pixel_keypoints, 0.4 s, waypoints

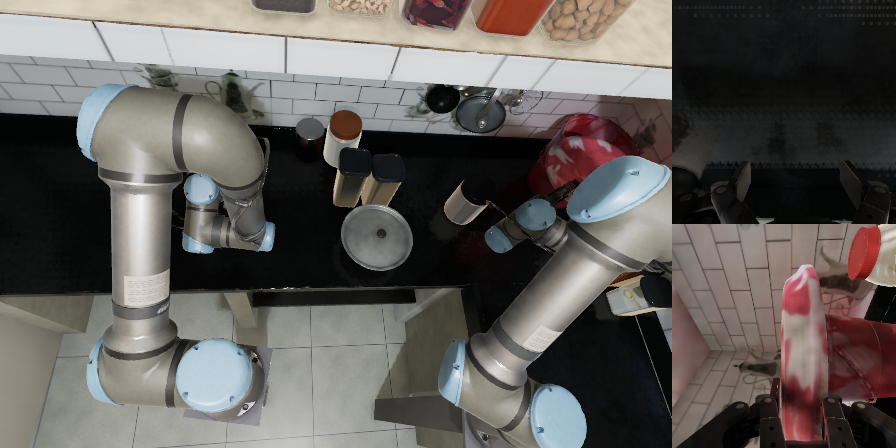R 694 -109 1089, 83 -48 27, -6 42 91, 33. L -366 -99 1171, -16 -3 99, -99 4 -16, 88. Camera 1173, 13 -44 -89

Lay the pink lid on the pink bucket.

R730430539755400560750407532 L380450500370454501402453499
